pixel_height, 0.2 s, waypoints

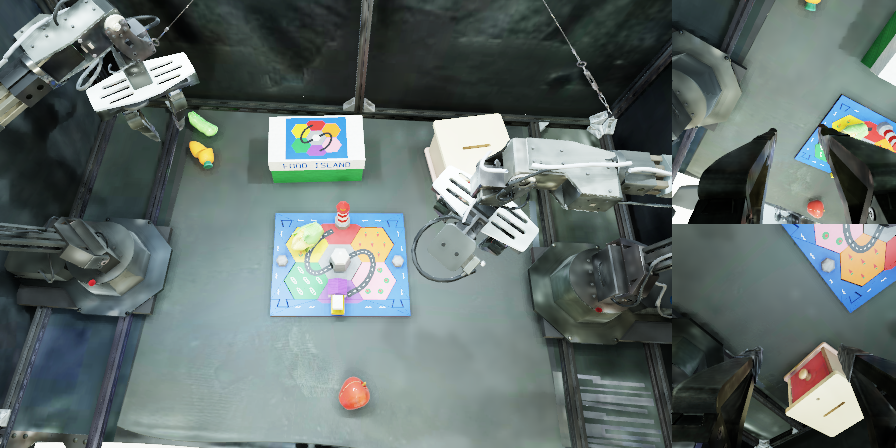R 211 645 281, -3 100 3, -76 -4 65, 59. L -271 609 444, 0 100 0, 86 0 51, 32. Camera 890, 1 91 41, 100 -1 0

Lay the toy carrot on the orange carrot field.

R475232251499499498501 L167130281500500500501
